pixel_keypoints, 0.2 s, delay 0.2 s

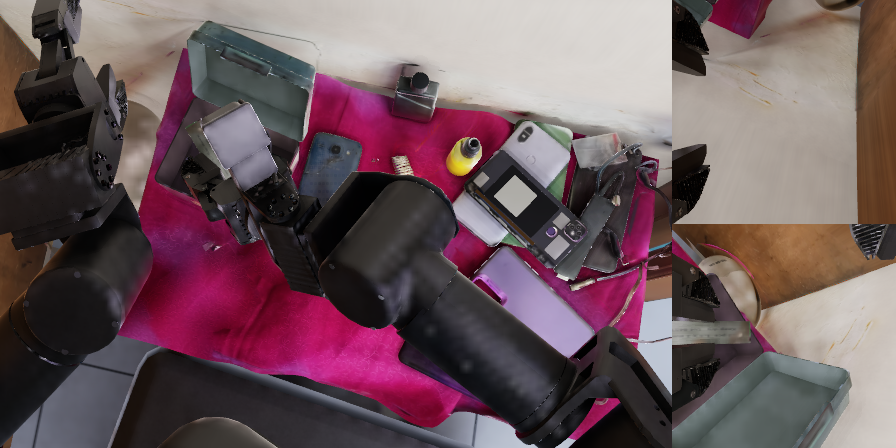R -141 -80 967, -45 -41 79, 83 -52 21, 19. L -244 -185 837, -8 -63 77, -27 -73 -63, 62. Camera 1060, 0 -15 -99

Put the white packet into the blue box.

R422441543378389540391377535 L238318500238168498277280502
